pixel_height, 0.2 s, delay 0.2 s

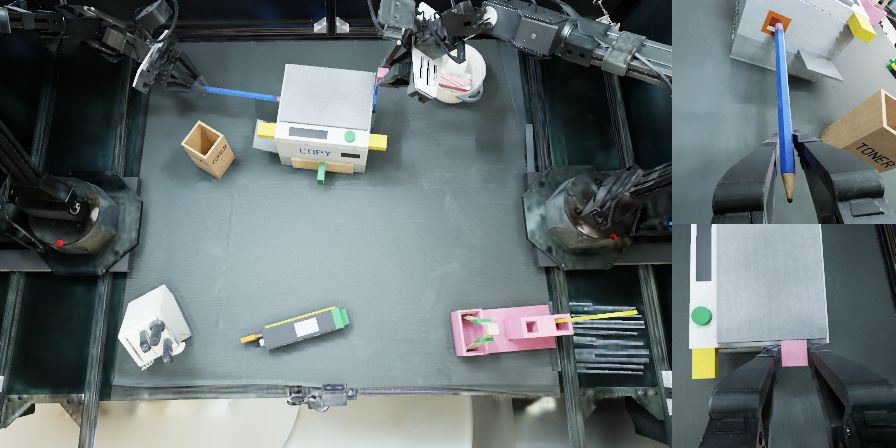R 82 720 449, -63 77 7, 11 0 99, 18. L -260 828 490, 85 41 -32, -11 -46 -88, 10. Camera 906, 0 97 25, 100 0 0

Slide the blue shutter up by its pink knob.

R384071202500499501482 L203088078500500500490
